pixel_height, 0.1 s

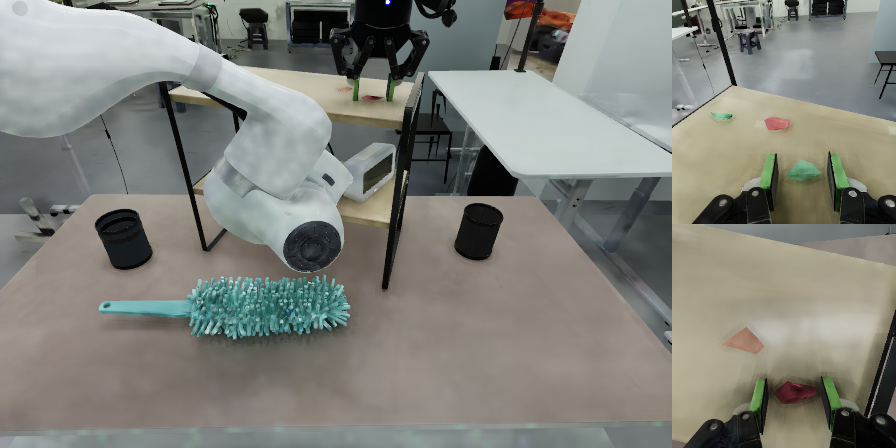R 63 183 595, 0 97 26, 100 0 1, 49. L -78 361 645, -18 24 95, 98 0 18, 45. Camera 674, 1 60 80, 100 -2 0

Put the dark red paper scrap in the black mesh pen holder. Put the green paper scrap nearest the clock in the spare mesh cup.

R373095488500500500501 L293174313500500500499
